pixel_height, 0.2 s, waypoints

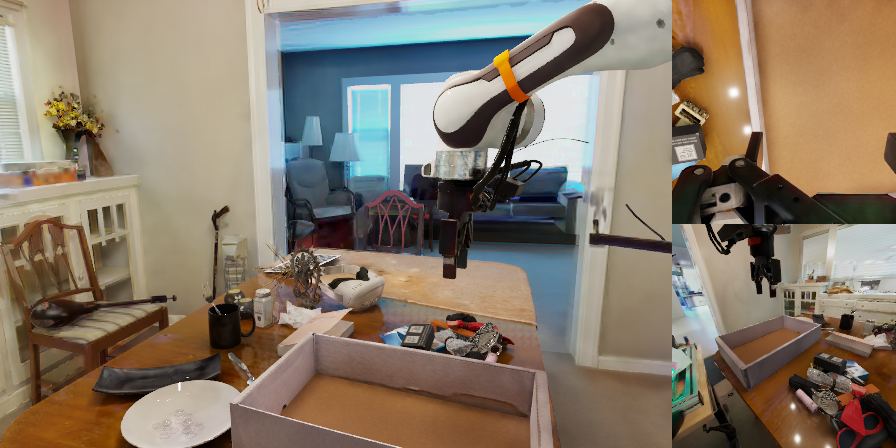R 216 246 788, -1 100 -7, -45 -7 -89, 87. Camera 539, 0 19 98, 100 1 0

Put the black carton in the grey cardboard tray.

R462263293498501499500
